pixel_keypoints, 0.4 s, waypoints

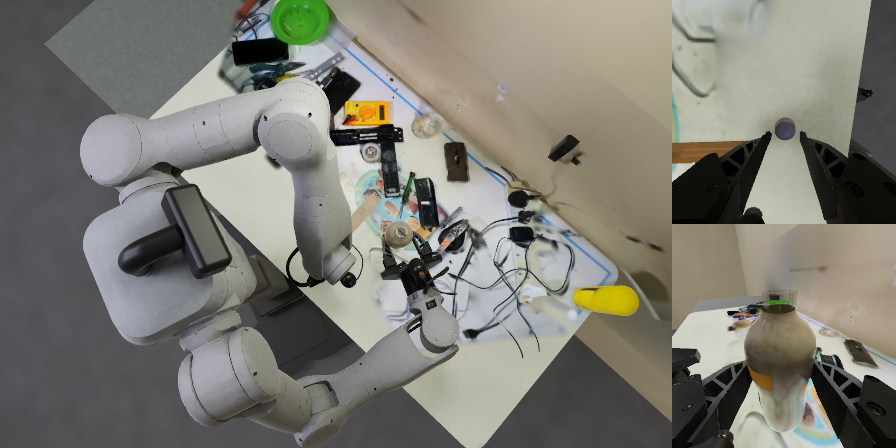R 152 23 989, -28 -83 48, 96 -29 5, 58. L -15 114 1078, 0 17 98, -68 72 -13, 43. Camera 1110, 0 -17 -99

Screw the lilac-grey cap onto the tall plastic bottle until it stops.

R579578500554517501568511499 L493559502486579502503550502
